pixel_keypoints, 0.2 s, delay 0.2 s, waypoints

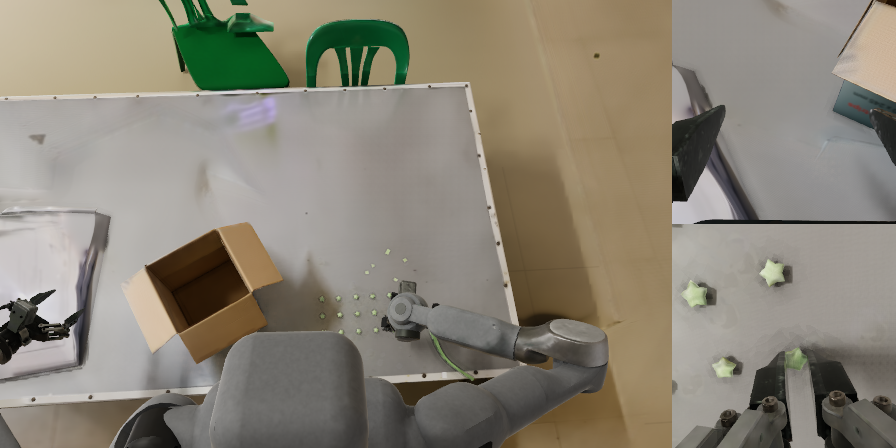R 165 299 1433, -1 32 95, 99 11 -2, 15. L -635 181 1195, 37 -42 83, 87 47 -15, 88. Camera 1453, 1 -39 -92

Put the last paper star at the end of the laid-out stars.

R563646500553653500563655500
